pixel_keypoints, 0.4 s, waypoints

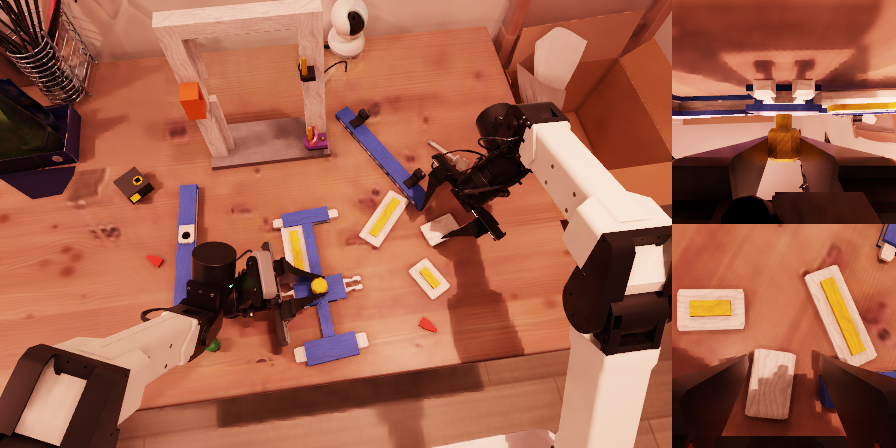R 177 -6 757, -49 52 70, -55 -81 21, 58. L -30 106 728, 91 -6 42, -22 -90 36, 26. Camera 752, 0 -40 -91

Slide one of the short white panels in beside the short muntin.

R652437517618528507592472522 L414615510481594507484611519
